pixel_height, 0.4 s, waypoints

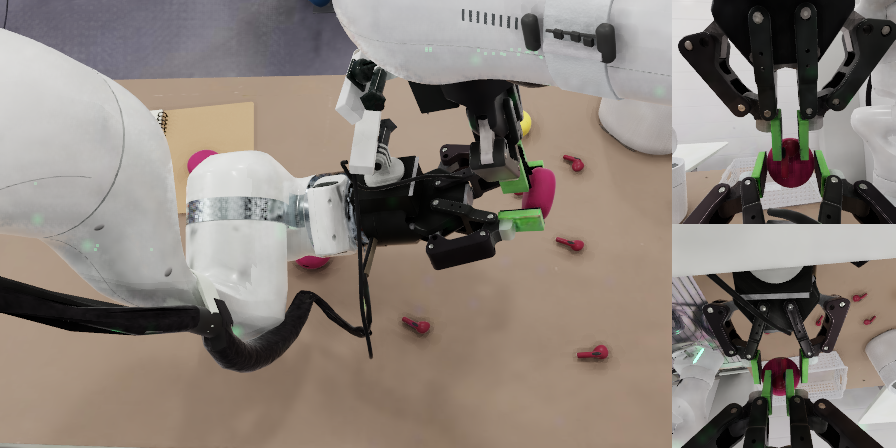R 124 458 409, 32 94 -8, 21 1 98, 16. L 147 487 405, 93 -30 -19, -20 0 -98, 49. Camera 694, -6 78 62, 100 8 0

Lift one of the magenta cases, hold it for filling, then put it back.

R518180228500500501484 L535196207500500500460
